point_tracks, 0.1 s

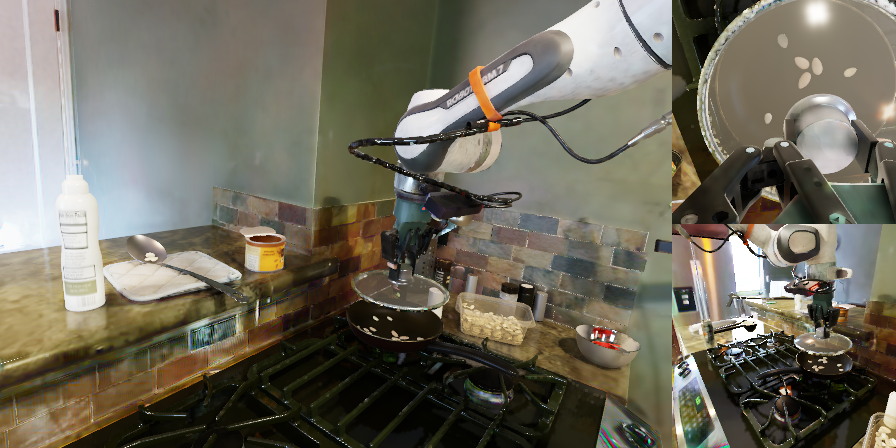R 132 96 772, -12 95 28, -75 10 -65, 44. Camera 447, 8 -98 -21
0: (412.2, 214.6, 0.738)
1: (411.9, 269.3, 0.793)
2: (391.4, 275.1, 0.751)

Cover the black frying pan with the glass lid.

0: (408.9, 212.1, 0.751)
1: (402.8, 268.5, 0.789)
2: (395.4, 270.3, 0.774)
